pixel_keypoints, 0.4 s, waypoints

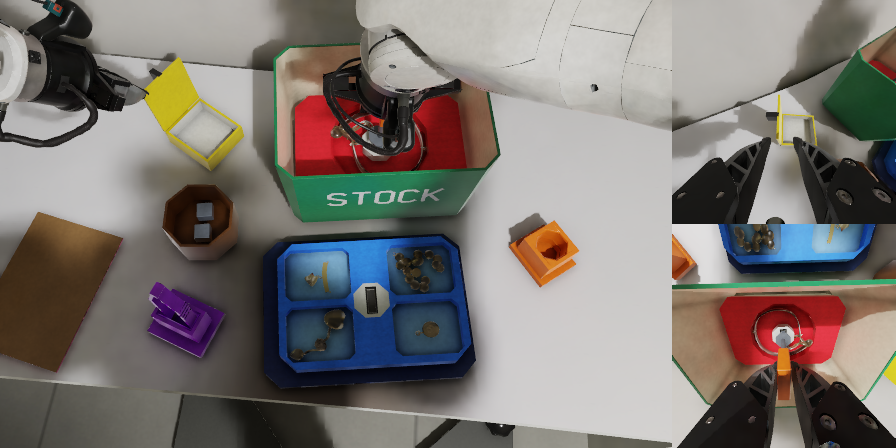R 60 -146 731, -1 11 99, -100 2 -1, 13. L -270 -174 783, 44 -5 90, 79 49 -36, 29. Camera 787, 0 -40 -92

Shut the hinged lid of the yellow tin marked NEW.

R563242435560302446543303446 L228268528318305522291281525
